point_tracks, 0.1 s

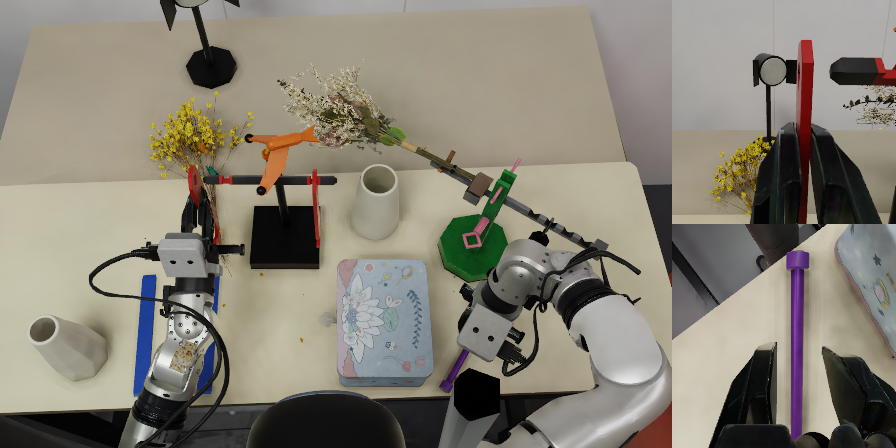R 192 166 818, -17 69 71, -84 -48 26, 25. L -180 -37 762, -1 -98 22, 100 -1 0, 5. Camera 864, -1 -46 -89
0: (504.8, 290.2, 0.733)
1: (486.9, 350.5, 0.812)
2: (458.2, 333.6, 0.824)
10: (195.0, 287.7, 0.736)
11: (208.1, 195.8, 0.762)
12: (189.1, 196.0, 0.762)

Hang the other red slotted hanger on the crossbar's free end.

0: (504.7, 290.2, 0.733)
1: (486.5, 350.3, 0.813)
2: (458.4, 333.8, 0.824)
10: (201.3, 287.5, 0.734)
11: (212.6, 195.3, 0.759)
12: (197.3, 195.5, 0.759)
